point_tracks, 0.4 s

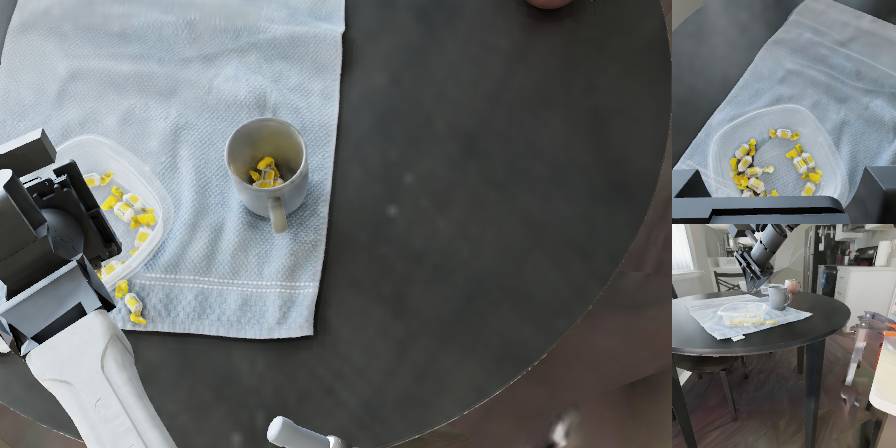R -260 9 930, -20 -43 88, 91 -40 1, 41. Camera 1003, 0 -36 -93
0: (73.1, 291.4, 0.825)
1: (51.3, 245.3, 0.930)
2: (106.8, 221.0, 0.931)

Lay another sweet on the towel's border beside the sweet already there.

0: (62.8, 288.7, 0.826)
1: (73.9, 245.4, 0.942)
2: (129.0, 229.6, 0.933)
